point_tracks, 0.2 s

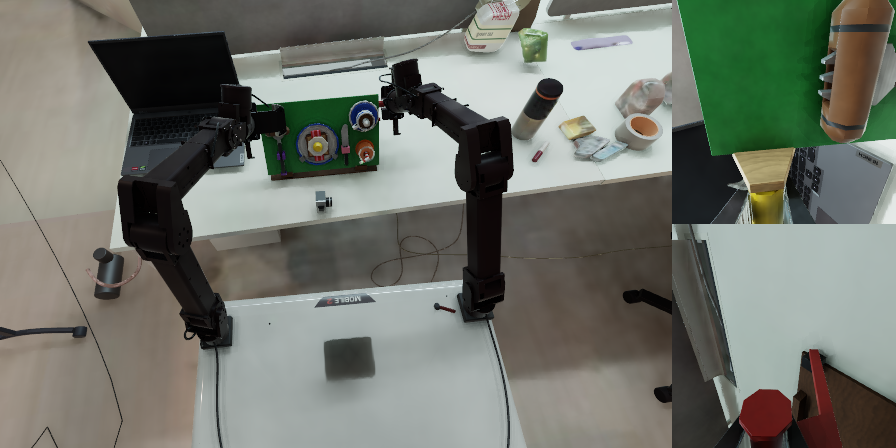R 137 -344 1053, -23 -26 94, 8 96 28, 18. L -226 -272 952, -6 -38 92, 7 92 38, 18. Camera 886, -2 -46 -89
0: (400.4, 101.6, 0.940)
1: (383.7, 97.0, 1.047)
2: (384.2, 110.8, 1.058)
10: (240.5, 125.0, 0.841)
11: (250.1, 126.6, 0.959)
12: (247.7, 111.4, 0.945)

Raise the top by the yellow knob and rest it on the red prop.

0: (399.9, 98.1, 0.940)
1: (383.1, 96.2, 1.049)
2: (383.4, 103.5, 1.055)
10: (240.4, 125.0, 0.841)
11: (249.5, 123.1, 0.956)
12: (248.3, 115.0, 0.948)
